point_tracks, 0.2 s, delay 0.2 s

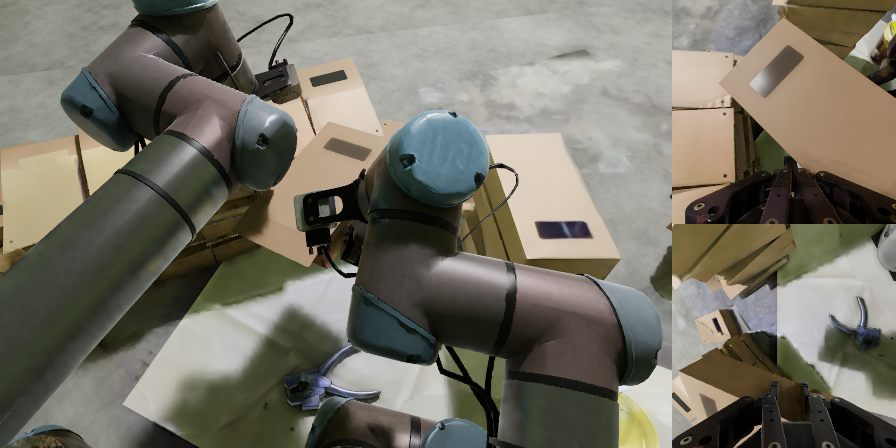R 29 2 639, -17 17 97, -38 90 -23, 30. L -96 -76 692, 22 51 83, 24 80 -56, 1. Camera 871, 0 -58 -81
0: (377.9, 208.1, 0.522)
1: (362.1, 209.8, 0.644)
2: (349.3, 240.6, 0.633)
10: (244.2, 121.0, 0.593)
11: (275.5, 180.1, 0.687)
12: (273.4, 170.5, 0.698)

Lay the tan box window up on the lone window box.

0: (401.6, 168.5, 0.521)
1: (379.1, 178.0, 0.642)
2: (368.0, 209.0, 0.631)
10: (260.0, 88.5, 0.586)
11: (289.9, 152.1, 0.680)
12: (287.2, 143.0, 0.692)
